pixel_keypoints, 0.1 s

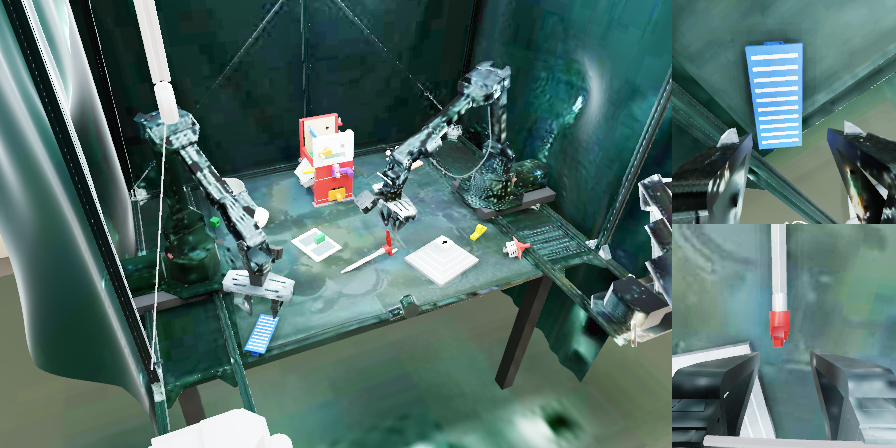R 149 8 1340, -6 80 59, -47 -55 69, 34. L -166 203 1116, 2 79 61, 97 12 -19, 54. Camera 936, 0 -78 -62

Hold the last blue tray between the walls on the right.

R562450499559512501550498497 L420583508441644509409634509
